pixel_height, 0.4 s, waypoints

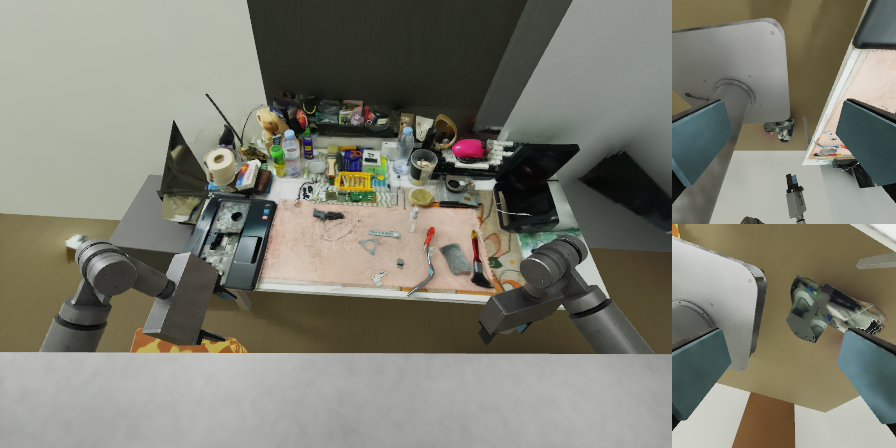R 380 732 205, 0 98 -18, 95 6 29, 82. L -240 684 219, 41 91 -3, 9 -1 100, 82. Base. Camera 875, 1 83 56, 100 -1 0

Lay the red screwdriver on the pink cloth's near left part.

R502331144500500500500 L222317191500500500500 B521499507
